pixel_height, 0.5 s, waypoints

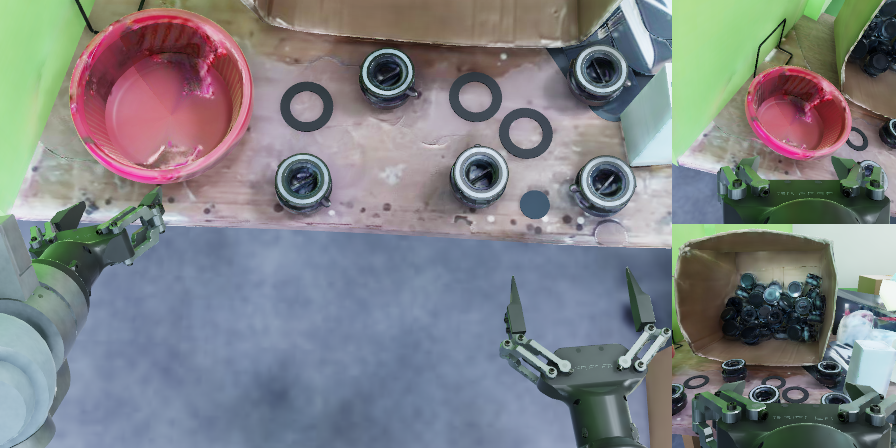R 214 964 216, -8 27 96, 100 2 8, 103. L -205 981 290, 15 73 67, 95 -28 10, 79. Camera 1116, 0 97 26, 100 0 0

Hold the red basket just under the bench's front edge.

L117183127478472489487
